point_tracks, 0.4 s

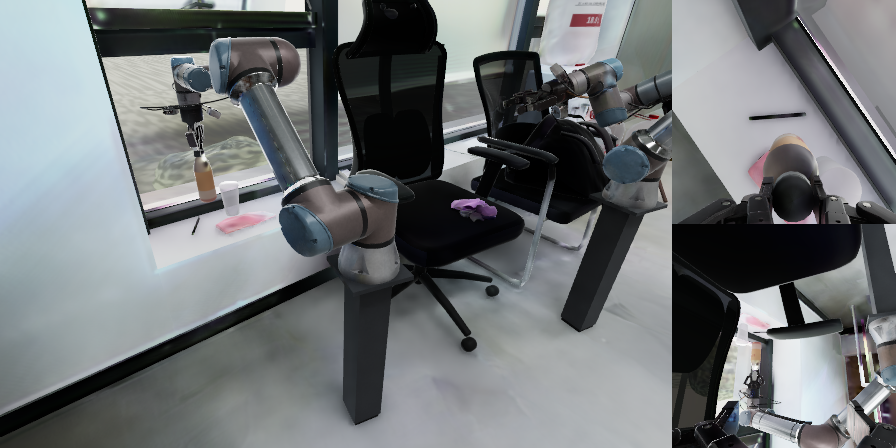R 545 -363 1154, -94 33 12, 6 48 -88, 88. L -506 -266 1362, 0 88 48, -5 -48 88, 34. Camera 1095, 0 -88 -48
0: (548.7, 94.1, 1.140)
1: (502.4, 104.8, 1.201)
2: (518.6, 111.7, 1.107)
10: (192.9, 119.2, 1.305)
11: (201.0, 149.9, 1.386)
12: (197.0, 154.4, 1.339)

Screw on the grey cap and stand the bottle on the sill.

10: (196.0, 139.3, 1.367)
11: (202.3, 169.1, 1.433)
12: (201.1, 170.9, 1.416)
